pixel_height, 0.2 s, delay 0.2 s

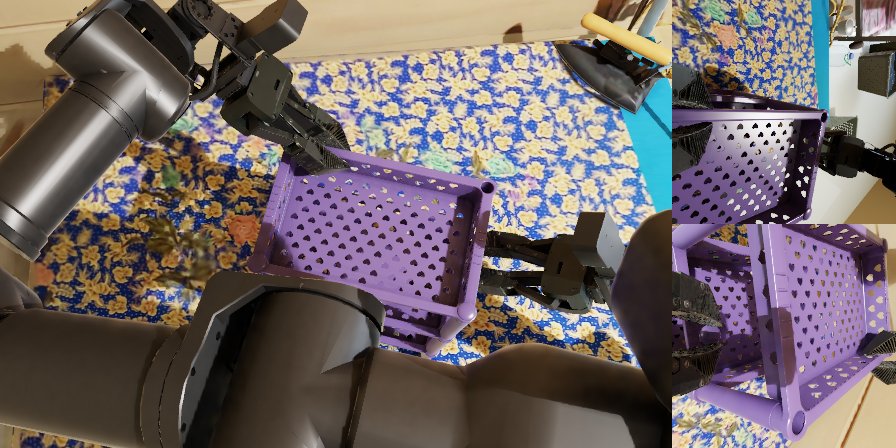R 183 807 252, -77 56 32, 38 1 92, 18. L 16 727 356, 72 63 -30, -23 -20 -95, 11. Camera 1030, 1 94 35, 100 -1 0

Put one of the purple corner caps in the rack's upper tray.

R408259182500499500482 L342161303500500500489
